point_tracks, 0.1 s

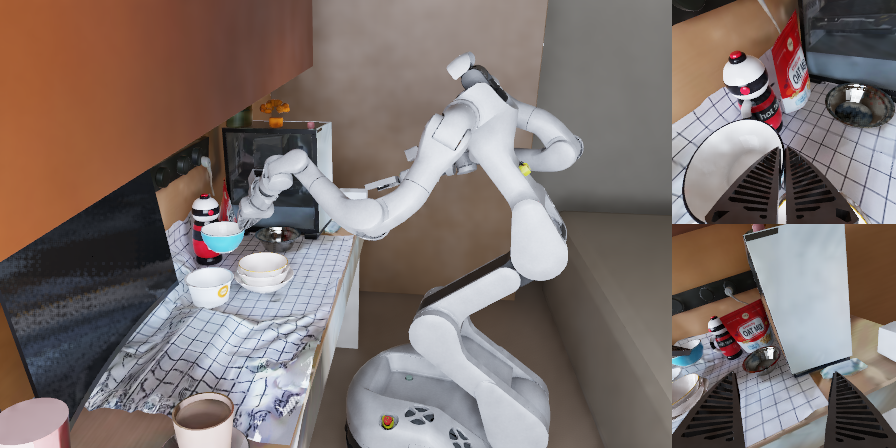R 136 -131 2173, -89 26 38, 39 -4 92, 119. L -299 5 1946, -42 45 79, 89 2 46, 5. Base. Camera 850, 0 -94 -34
0: (405.0, 178.0, 2.127)
1: (367.4, 187.2, 2.109)
2: (380.0, 188.0, 2.237)
10: (254.6, 208.1, 1.851)
11: (246.8, 225.6, 1.952)
12: (239.3, 225.5, 1.941)
base: (0.000, 0.000, 0.000)

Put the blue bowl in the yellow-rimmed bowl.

0: (405.0, 178.0, 2.127)
1: (367.3, 187.2, 2.109)
2: (380.0, 187.9, 2.237)
10: (264.0, 208.8, 1.817)
11: (258.7, 225.6, 1.922)
12: (252.5, 225.1, 1.915)
